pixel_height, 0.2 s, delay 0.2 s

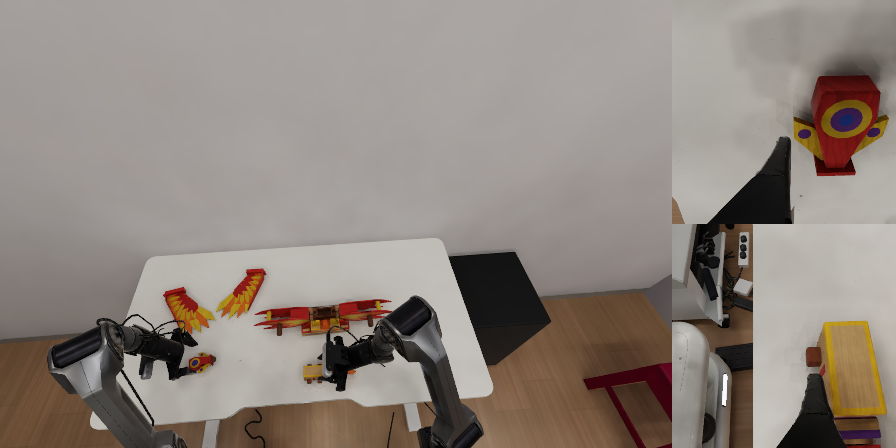R -52 1001 267, -71 71 -3, -4 0 100, 52. L -457 1022 304, 31 95 8, -22 -1 98, 79. Camera 1073, -1 77 63, 100 1 0

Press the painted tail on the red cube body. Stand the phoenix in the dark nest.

R317369058501500500499 L197361031499499499501
